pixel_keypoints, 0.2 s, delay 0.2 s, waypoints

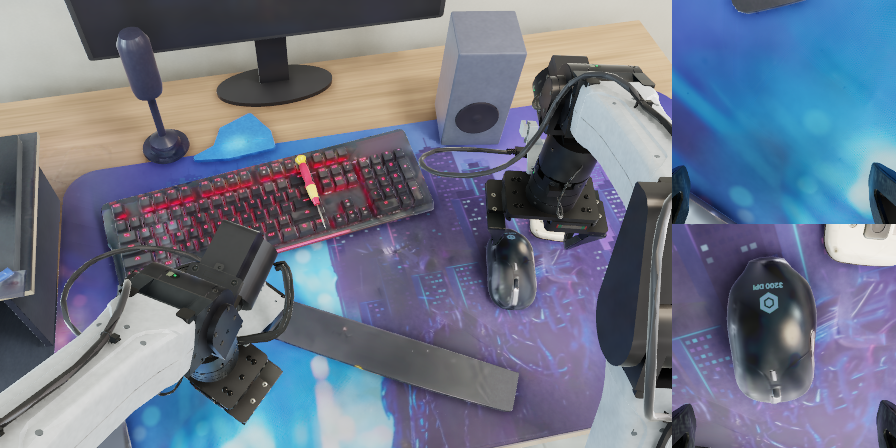R 247 16 792, 0 57 82, 100 7 -5, 88. L -137 164 713, -11 38 92, 82 56 -13, 91. Camera 751, 0 -57 -82

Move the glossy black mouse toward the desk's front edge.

R715435503645519503734529501 L514598549505728504510605557
